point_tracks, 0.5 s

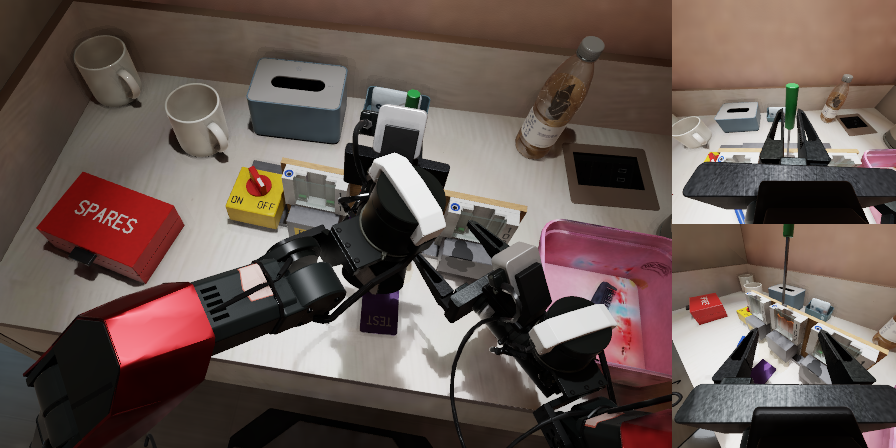R 138 24 604, -52 -71 49, 86 -44 27, 75. L 79 -109 546, 24 -80 55, 97 21 -12, 14. Camera 692, 0 -51 -86
0: (517.6, 322.9, 0.546)
1: (417.6, 262.0, 0.592)
2: (479.8, 226.5, 0.617)
10: (387.8, 210.4, 0.480)
11: (422.9, 127.5, 0.544)
12: (392.7, 121.9, 0.548)

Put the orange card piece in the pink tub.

0: (516.4, 322.3, 0.548)
1: (416.3, 262.1, 0.594)
2: (479.0, 226.2, 0.619)
10: (383.7, 222.0, 0.492)
11: (414.2, 132.9, 0.548)
12: (396.4, 129.5, 0.551)
